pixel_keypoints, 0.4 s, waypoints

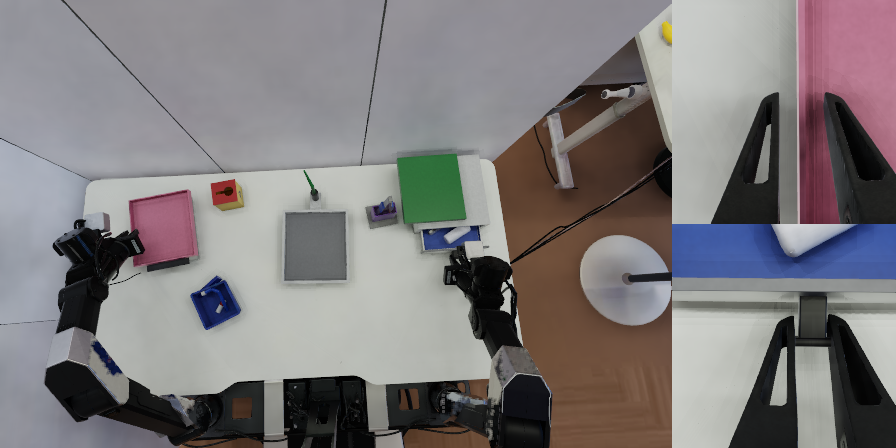R 318 90 919, -4 -46 89, 100 -7 0, 18. L -532 25 899, -12 -47 87, 98 -19 3, 23. Camera 960, -1 -20 -98

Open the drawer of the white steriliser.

R641636485619588486626587486 L275552499306511500287517500
